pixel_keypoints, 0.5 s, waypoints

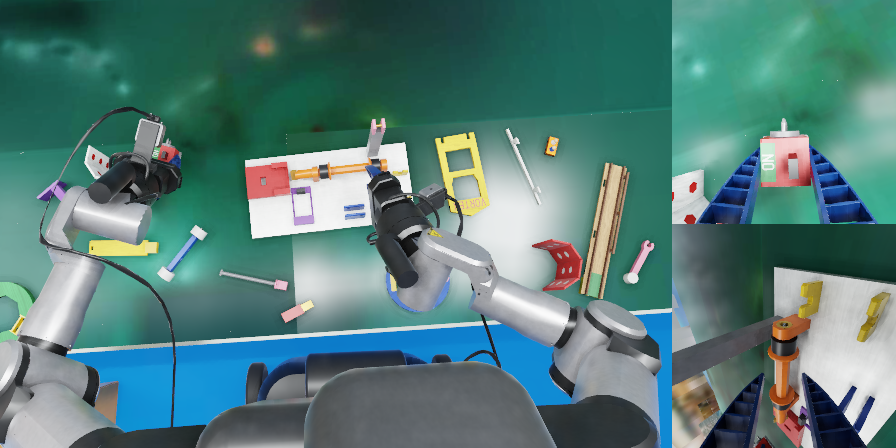R 63 -89 1020, -25 -56 79, 11 79 60, 38. L -350 -135 1047, 4 -45 89, 97 24 8, 42. Camera 1071, 0 -15 -99

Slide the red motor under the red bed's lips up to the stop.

R552481500531412498533453502 L345528504374462471365453469
